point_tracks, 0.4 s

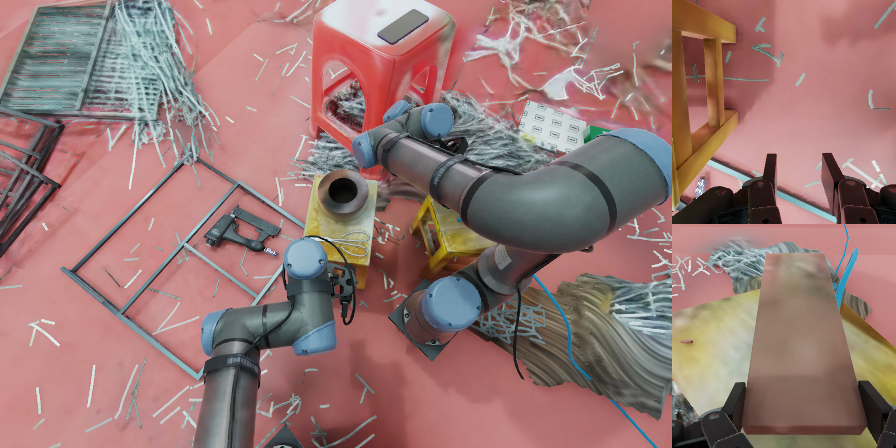R 361 -80 977, 70 63 35, -53 78 -35, 76. L -53 181 890, 1 40 92, -11 91 -40, 32. Camera 1208, 0 -40 -92
0: (440.2, 165.8, 0.935)
1: (472.6, 182.7, 0.993)
2: (458.9, 208.4, 0.960)
10: (311.6, 283.7, 0.780)
11: (313.6, 305.6, 0.879)
12: (316.3, 285.2, 0.900)

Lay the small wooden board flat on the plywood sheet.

0: (438.3, 169.7, 0.954)
1: (467.4, 191.1, 1.005)
2: (459.6, 205.8, 0.986)
10: (311.6, 283.7, 0.780)
11: (313.6, 305.6, 0.879)
12: (316.2, 285.3, 0.900)
